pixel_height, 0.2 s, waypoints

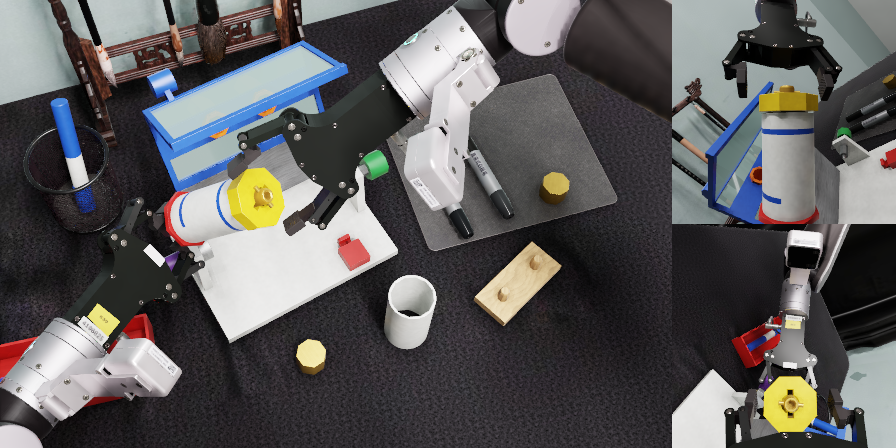R -55 608 361, -78 47 -41, -60 -75 29, 67. L -153 699 380, 50 7 86, 58 72 -40, 22. Camera 840, 0 88 48, 100 0 0

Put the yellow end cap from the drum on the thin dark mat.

R263196224500500499501 L175224141500500500478
